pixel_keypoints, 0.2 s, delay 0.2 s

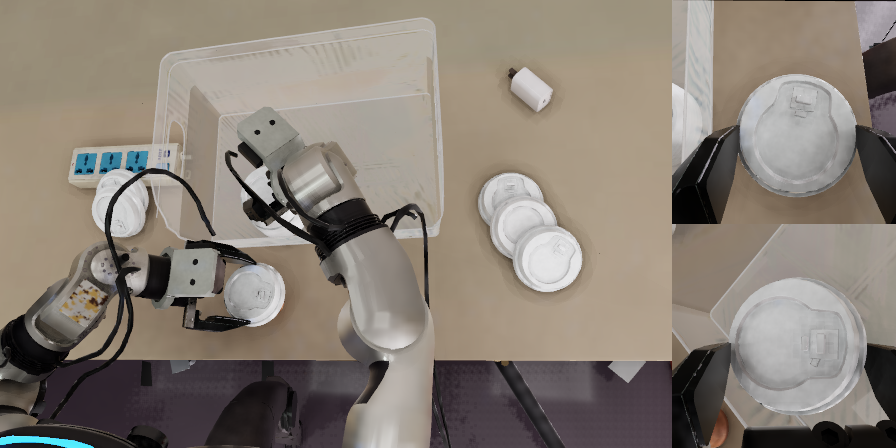R -79 -40 704, -41 8 91, 72 -58 37, 76. L -113 84 676, 80 21 56, -6 96 -27, 70. Camera 705, -22 -26 -94

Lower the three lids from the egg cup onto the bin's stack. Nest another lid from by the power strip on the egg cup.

R473437507409492505469426508 L315581504405665502414544506
